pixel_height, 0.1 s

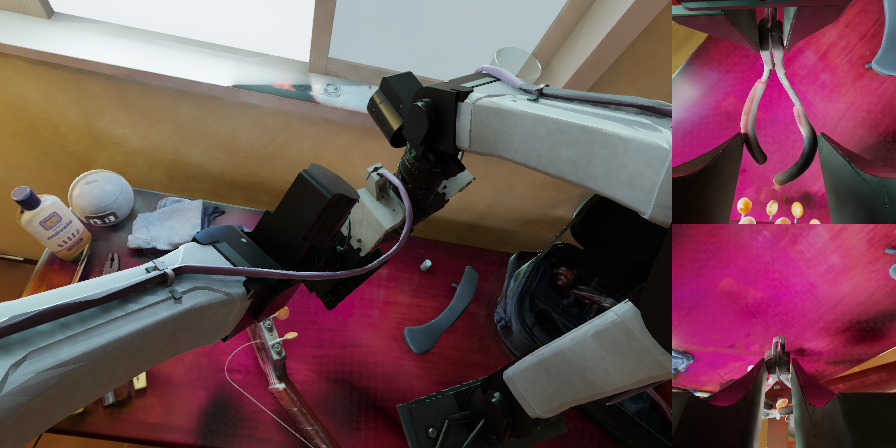R 139 499 264, 5 100 2, 61 -2 -79, 18. L 79 501 213, 59 69 42, 58 -1 -81, 57. Camera 686, 13 87 48, 99 -15 0

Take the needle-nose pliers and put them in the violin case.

R378234187500502499482 L339265185500500500489
